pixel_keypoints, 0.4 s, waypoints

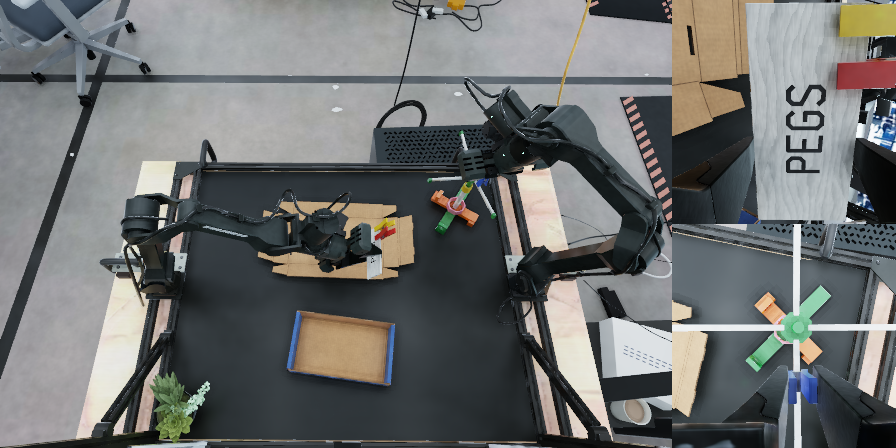R 340 -121 894, -8 12 99, 98 -16 10, 13. L 81 75 945, 87 22 45, 50 -36 -79, 54. Camera 1025, 0 -42 -91

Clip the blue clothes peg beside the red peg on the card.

R626463482589462478600464483 L490533500538544518530550483
